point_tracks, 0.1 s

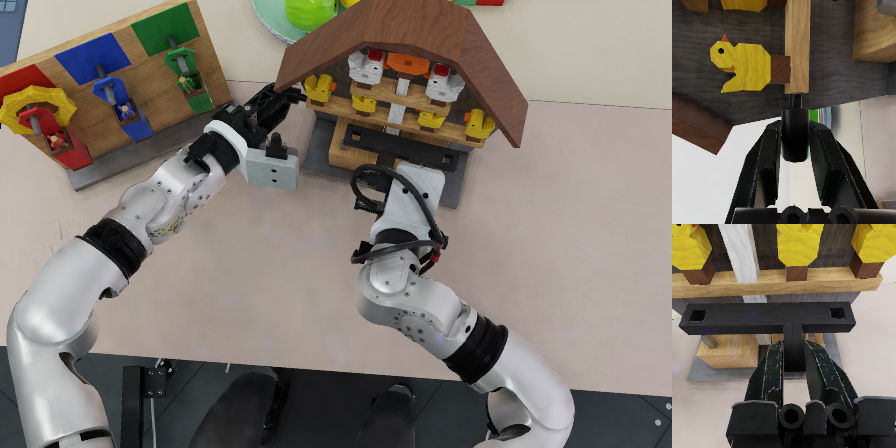R 87 -54 742, 21 -73 65, 97 25 -4, 14. L -60 -153 755, 63 -67 40, -6 48 88, 20. Camera 820, 0 -24 -97
0: (395.1, 256.1, 0.663)
1: (396.8, 173.9, 0.742)
2: (425.2, 181.1, 0.741)
10: (213.6, 157.8, 0.707)
11: (285.2, 104.8, 0.772)
12: (284.8, 82.9, 0.738)

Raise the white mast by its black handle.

0: (386.6, 251.3, 0.665)
1: (394.8, 173.2, 0.746)
2: (411.5, 177.2, 0.745)
10: (213.7, 157.7, 0.707)
11: (285.2, 99.5, 0.764)
12: (285.0, 88.4, 0.746)
